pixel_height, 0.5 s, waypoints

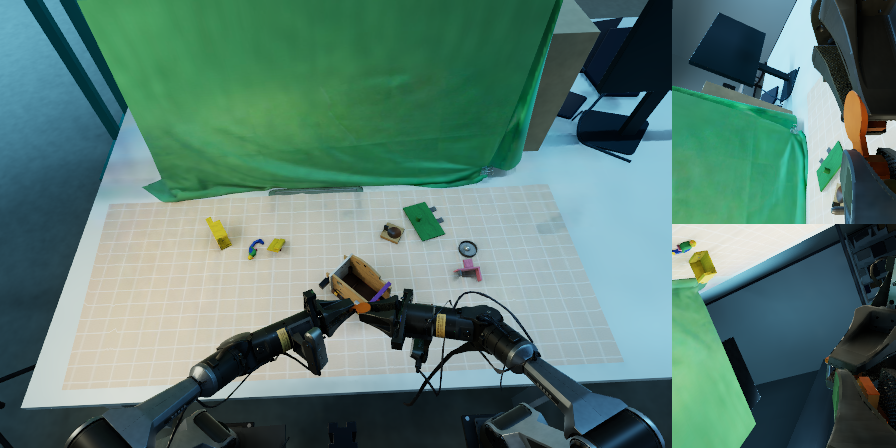R 47 778 311, -95 20 22, -29 -37 -88, 18. L 7 776 321, 88 11 45, 10 90 -41, 11. Camera 1027, -2 83 56, 100 2 0

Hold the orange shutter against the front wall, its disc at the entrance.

R367313249499501500482 L347308250500500501489
